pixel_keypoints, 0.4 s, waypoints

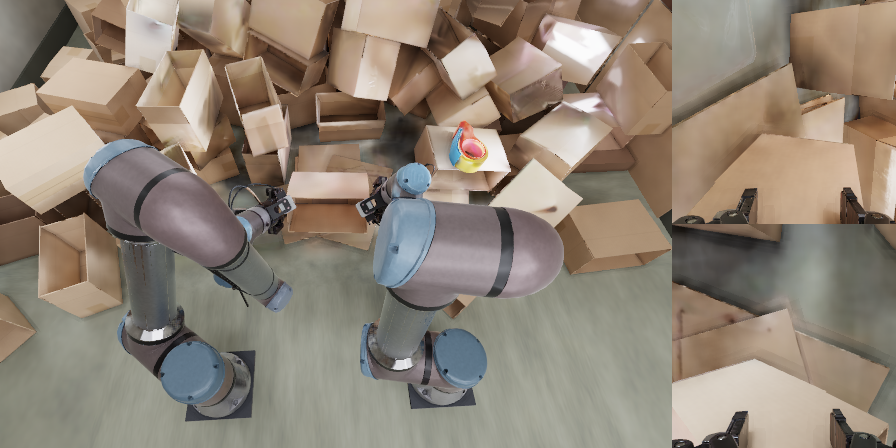R 116 -57 1122, -23 16 96, -2 99 -17, 60. L -165 -63 1126, 27 -30 92, 1 -95 -31, 60. Camera 1119, -1 -52 -86

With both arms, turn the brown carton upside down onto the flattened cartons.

R548410505534434503535467467 L429436479447433501446467470
